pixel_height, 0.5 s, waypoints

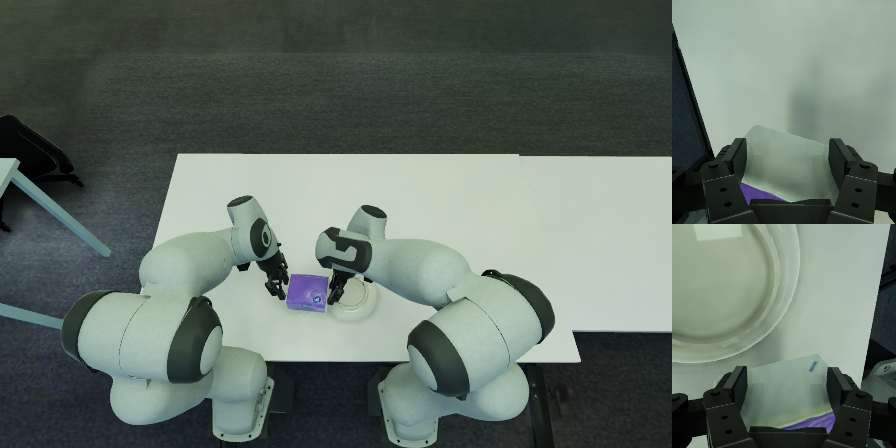R -18 1068 338, -34 86 -38, -8 -42 -90, 56. L -165 1069 354, 27 86 -43, 9 42 90, 56. Camera 1172, 0 88 48, 100 0 0

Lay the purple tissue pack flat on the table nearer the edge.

R312294105500492501501 L268293103500490499501
